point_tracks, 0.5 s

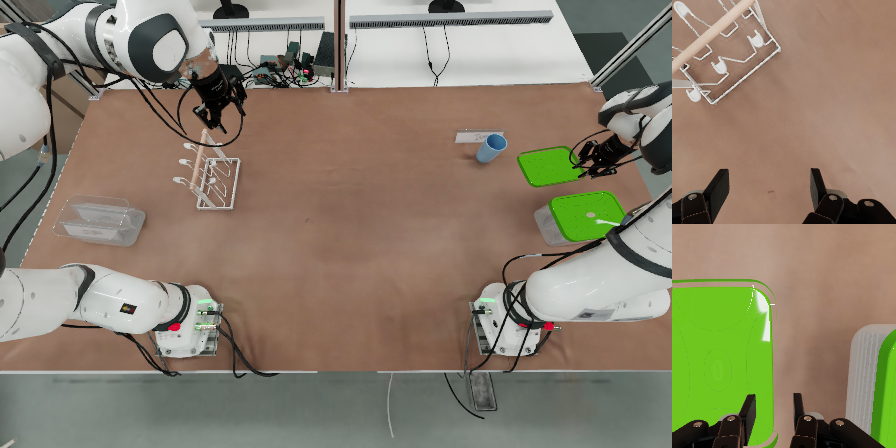R 895 -195 954, 1 36 93, 18 92 -35, 35. L -289 -287 732, 4 32 95, 62 -75 23, 71. Camera 936, -1 -35 -94
0: (612.1, 150.4, 0.842)
1: (576.1, 164.4, 0.963)
2: (583.8, 177.2, 0.944)
10: (212.3, 86.9, 0.618)
11: (244.5, 111.5, 0.742)
12: (221.4, 132.7, 0.721)

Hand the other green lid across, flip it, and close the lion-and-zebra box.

0: (599.6, 156.4, 0.886)
1: (566.6, 169.1, 1.008)
2: (573.9, 181.5, 0.988)
10: (212.3, 86.9, 0.618)
11: (244.5, 111.6, 0.742)
12: (221.5, 132.6, 0.721)
